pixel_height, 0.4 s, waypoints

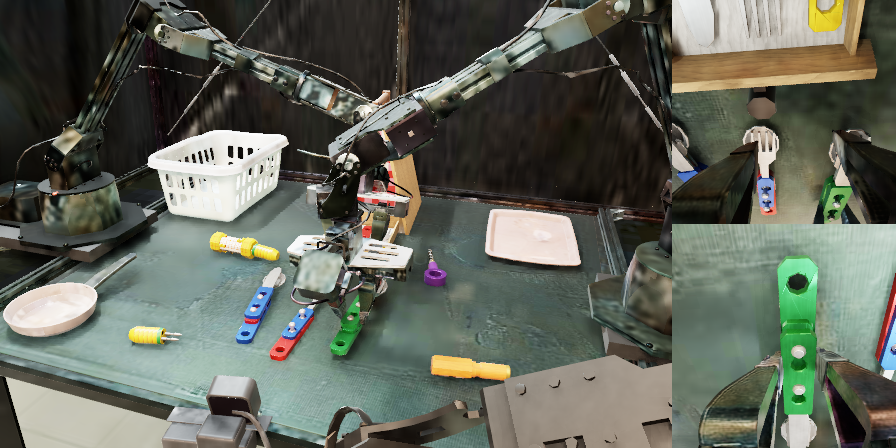R 23 392 618, 5 100 4, -93 4 36, 21. L 22 378 755, -7 98 -20, 96 1 -29, 50. Camera 432, 0 40 92, 100 0 0

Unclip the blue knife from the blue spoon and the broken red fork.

R422236139491519520479 L275244064499484499501
